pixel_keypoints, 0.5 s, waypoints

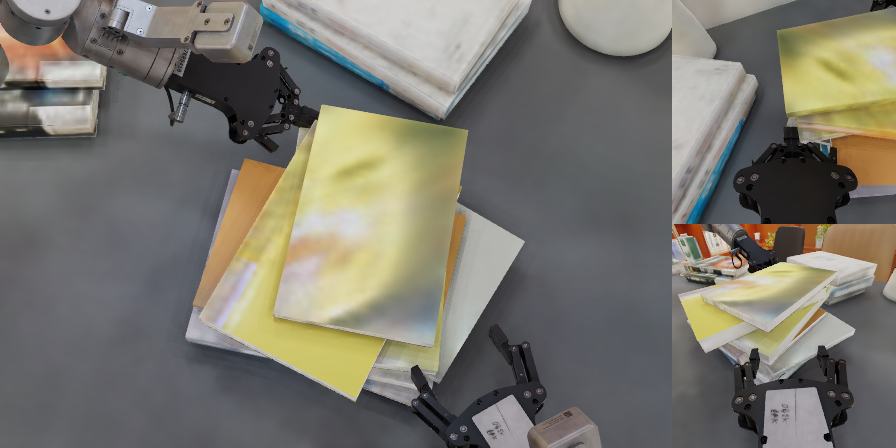R 107 119 732, -45 -75 48, 89 -42 17, 70. L -28 -100 811, 86 33 39, -26 94 -22, 0. Camera 801, 0 -36 -93

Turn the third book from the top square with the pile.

R731861508601724505689647506 L323294496439386496444357497
